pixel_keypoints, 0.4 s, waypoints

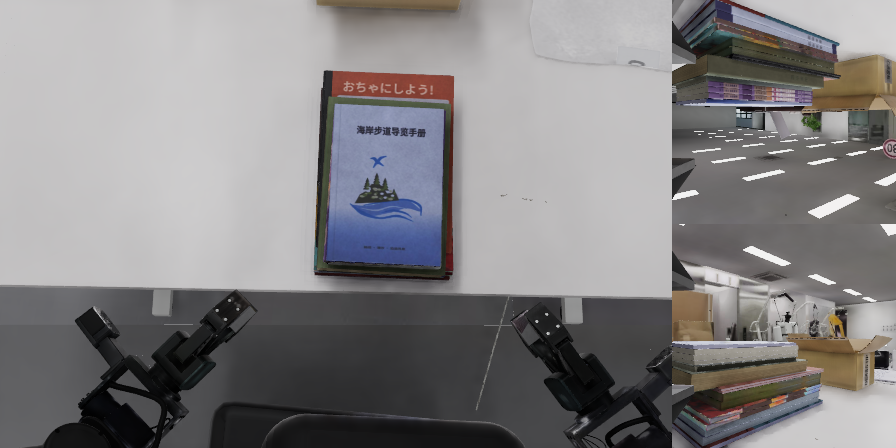R 238 114 1010, -58 -80 18, 1 21 98, 70. L -115 100 1012, 71 -69 14, 0 -21 -98, 69. Camera 1152, 0 -22 -98

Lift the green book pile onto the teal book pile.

done
